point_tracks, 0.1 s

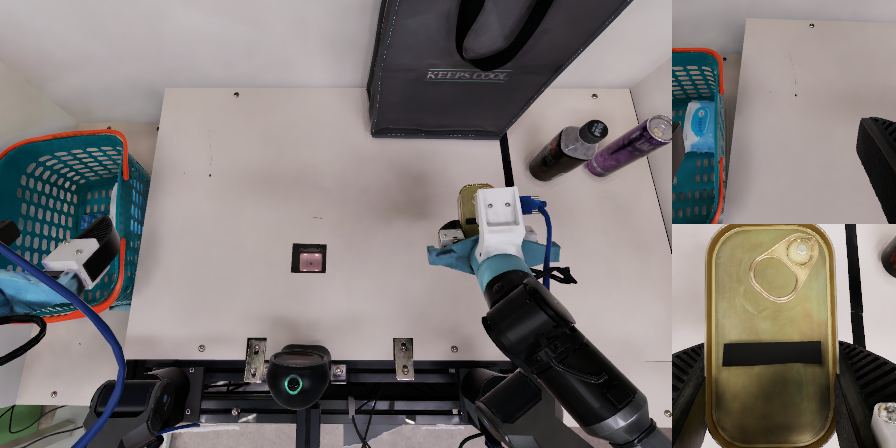R 228 5 552, 17 -37 91, 98 -5 -20, 53. L -313 8 381, 0 -55 84, 100 -3 -2, 94. Camera 838, 0 -27 -96
0: (497.1, 262.5, 0.442)
1: (454.1, 228.5, 0.560)
2: (502.4, 226.2, 0.545)
10: (-46.3, 313.3, 0.280)
11: (105.4, 229.5, 0.380)
12: (3.8, 232.1, 0.382)

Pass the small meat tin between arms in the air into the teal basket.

0: (468.9, 259.0, 0.438)
1: (440.8, 219.8, 0.548)
2: (462.0, 216.3, 0.541)
10: (-22.7, 288.5, 0.290)
11: (123.0, 213.0, 0.385)
12: (35.1, 224.0, 0.401)
